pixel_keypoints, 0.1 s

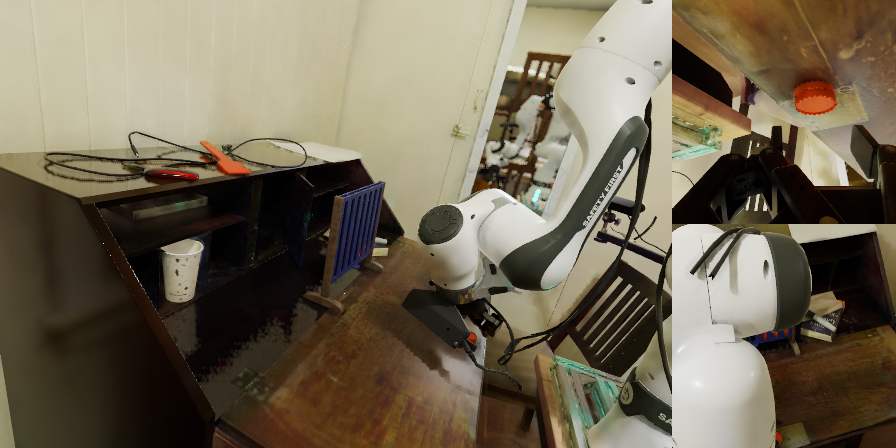R 296 213 764, 41 62 67, -57 -39 72, 52. Camera 430, 16 -93 -33

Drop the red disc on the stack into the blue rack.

R628610501653667498623634504
